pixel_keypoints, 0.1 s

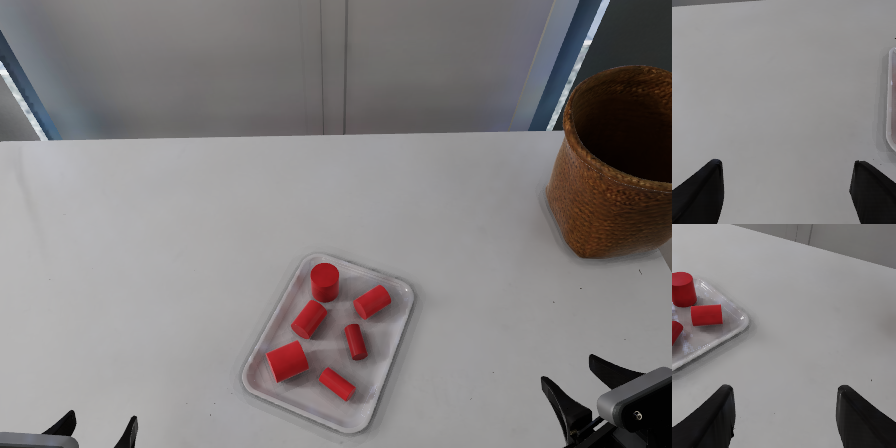R 257 166 548, -30 -38 87, 92 -36 15, 54. L -263 226 575, 3 -45 89, 100 9 1, 69. Camera 730, 0 -62 -79

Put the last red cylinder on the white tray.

R843887532726766516793732505 L210904500309805500226794500
